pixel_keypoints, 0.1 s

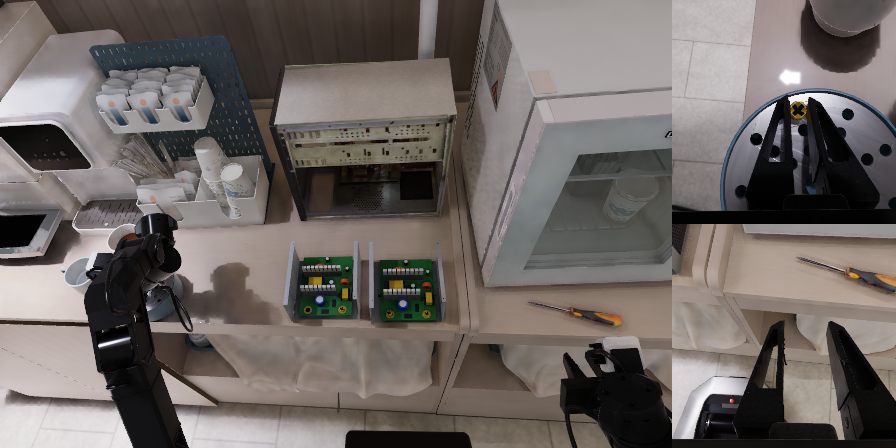R 364 204 649, 6 -35 94, 99 -8 -9, 28. L -449 143 924, -69 41 60, 1 -82 57, 10. Camera 845, -12 -56 -82

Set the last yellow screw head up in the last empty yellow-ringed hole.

R787796500724705500760702500 L315570499292592497289607501
